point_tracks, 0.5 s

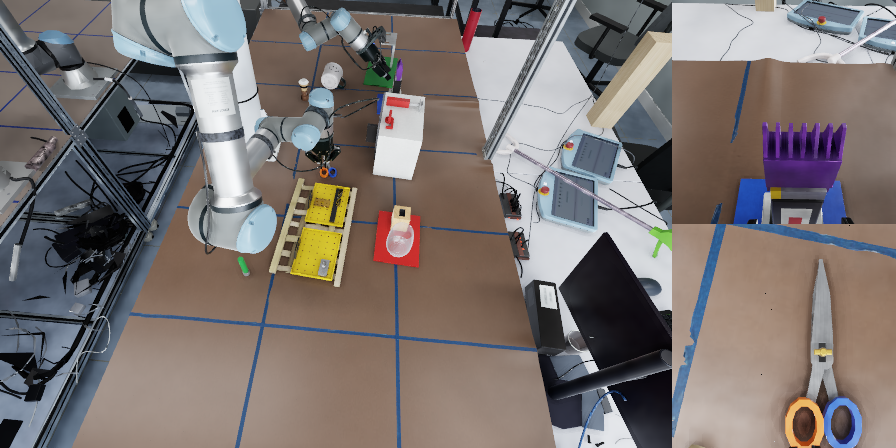R -49 -227 1315, -1 51 86, 99 -10 7, 12. L 229 -656 1505, 70 46 55, -7 81 -58, 59. Camera 1014, 1 -57 -82
0: (322.6, 142.3, 1.212)
1: (319.0, 165.0, 1.314)
2: (327.4, 164.3, 1.316)
10: (370.7, 54.1, 1.439)
11: (388.6, 79.1, 1.482)
12: (388.2, 69.1, 1.528)

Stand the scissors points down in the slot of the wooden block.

0: (329.3, 146.0, 1.170)
1: (324.5, 164.3, 1.281)
2: (333.1, 163.8, 1.283)
10: (370.7, 54.1, 1.438)
11: (388.6, 79.1, 1.482)
12: (388.2, 69.1, 1.528)
